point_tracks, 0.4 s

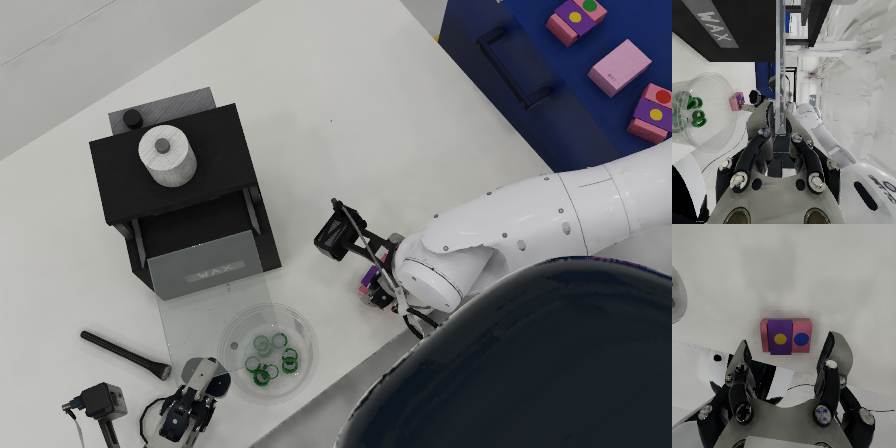R 71 75 1034, -22 15 96, 58 -78 25, 88. L -152 171 862, 41 -87 28, 0 -31 -95, 9. Camera 1052, 0 -31 -95
0: (412.2, 268.3, 0.919)
1: (364.3, 305.9, 1.021)
2: (406.0, 246.7, 1.048)
10: (162.9, 461.8, 0.829)
11: (208.2, 364.6, 0.849)
12: (212.2, 367.4, 0.876)

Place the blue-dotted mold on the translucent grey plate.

0: (409.3, 274.5, 0.942)
1: (370.1, 301.6, 1.049)
2: (398.9, 261.5, 1.068)
10: (162.9, 461.8, 0.829)
11: (208.8, 365.0, 0.853)
12: (211.6, 367.0, 0.872)
